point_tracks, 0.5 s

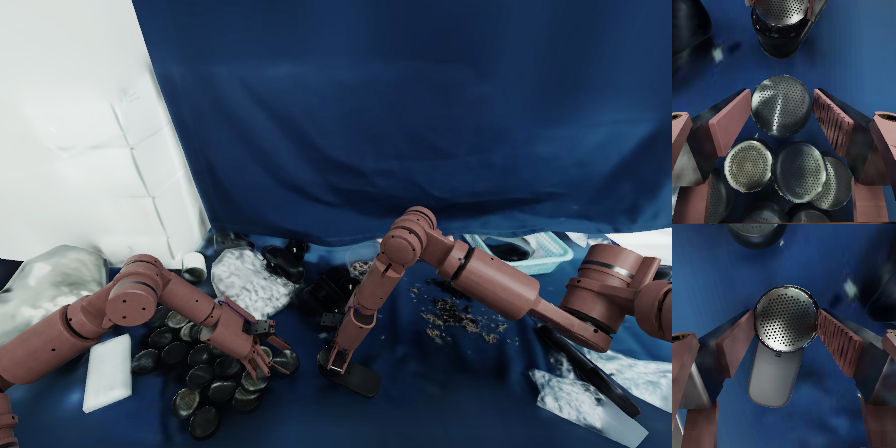R -7 273 662, -30 73 62, 20 -59 78, 53. L -108 281 659, 57 63 53, 7 60 -80, 54. Base. Camera 672, -1 -80 -60
0: (352.1, 325.4, 0.588)
1: (329.1, 372.8, 0.633)
2: (336.3, 340.7, 0.690)
10: (241.5, 334.0, 0.596)
11: (282.6, 377.8, 0.630)
12: (284.7, 344.2, 0.688)
base: (0.000, 0.000, 0.000)

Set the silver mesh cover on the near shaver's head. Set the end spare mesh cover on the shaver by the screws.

0: (352.0, 325.6, 0.588)
1: (328.0, 377.1, 0.627)
2: (337.1, 337.3, 0.697)
10: (241.4, 334.1, 0.596)
11: (282.7, 376.6, 0.632)
12: (284.6, 345.3, 0.686)
